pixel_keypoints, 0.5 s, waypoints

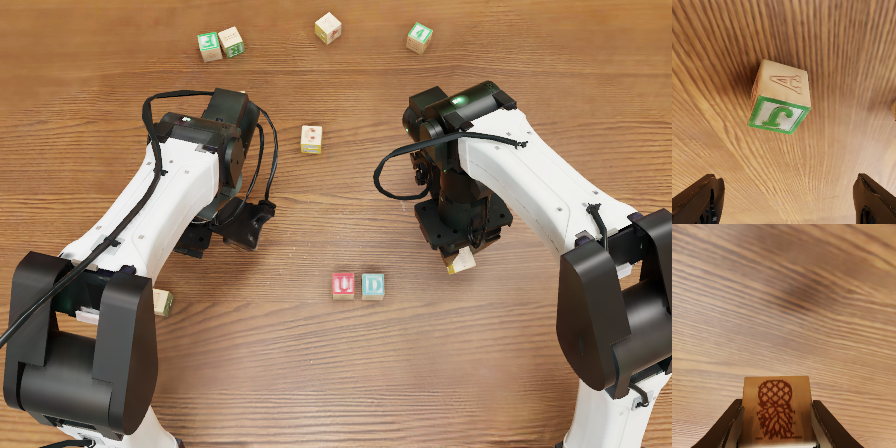R 159 36 856, 10 57 82, 94 -31 10, 30. L -211 0 861, -43 25 86, -16 92 -35, 57. Camera 892, 1 -33 -94

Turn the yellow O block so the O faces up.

R660508531650611508664605504 L352432490343527496340449491
